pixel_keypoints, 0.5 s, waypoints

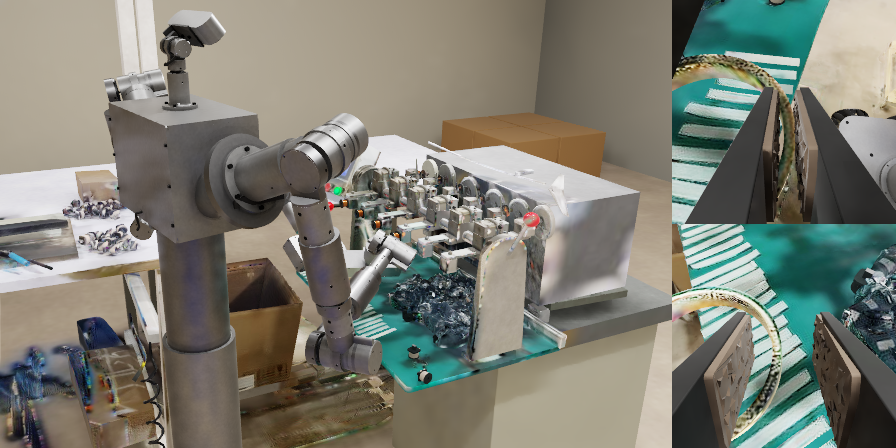R 81 138 1747, -3 34 94, 100 -1 3, 27. L 6 160 1729, 51 80 -32, -74 22 -63, 6. Camera 843, 0 -94 -34

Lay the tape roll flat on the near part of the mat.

R534568506523587506538586506 L479536500500593501505591499
